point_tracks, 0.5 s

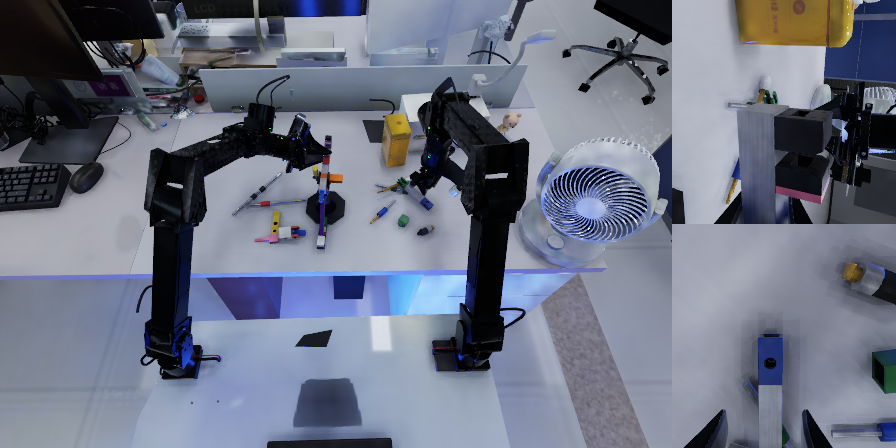R 239 -94 968, 5 62 78, -71 57 -40, 36. L -26 -176 958, 93 11 36, 36 -53 -77, 20. Camera 835, -1 -54 -84
0: (435.5, 152.1, 0.874)
1: (434.9, 182.1, 0.979)
2: (421.7, 193.6, 0.957)
10: (280.0, 146.8, 0.915)
11: (328.5, 150.1, 0.943)
12: (323.2, 160.6, 0.974)

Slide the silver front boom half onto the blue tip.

0: (431.7, 168.5, 0.917)
1: (430.8, 196.1, 1.022)
2: (418.9, 206.6, 1.000)
10: (279.9, 146.9, 0.915)
11: (328.3, 150.5, 0.943)
12: (323.2, 160.5, 0.973)
